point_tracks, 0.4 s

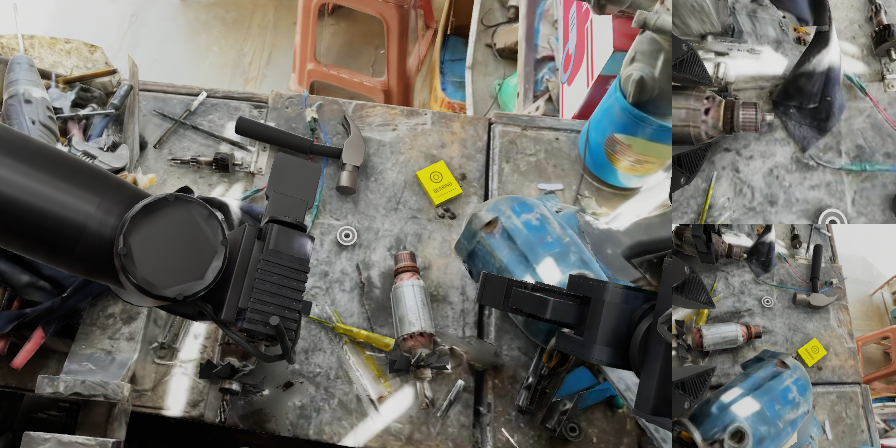R 161 61 527, -28 -5 96, 94 21 28, 51. L -104 101 702, -22 24 95, 95 27 15, 52. Camera 725, 0 -37 -93
0: (608.9, 319.1, 0.412)
1: (478.5, 284.5, 0.517)
2: (545.1, 298.3, 0.537)
10: (259.3, 295.7, 0.588)
11: (278.5, 314.7, 0.707)
12: (220.9, 300.0, 0.696)

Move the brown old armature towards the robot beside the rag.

0: (608.8, 319.2, 0.412)
1: (477.9, 284.4, 0.517)
2: (545.5, 298.5, 0.537)
10: (258.1, 301.2, 0.598)
11: (261.0, 314.8, 0.714)
12: (236.7, 308.4, 0.709)
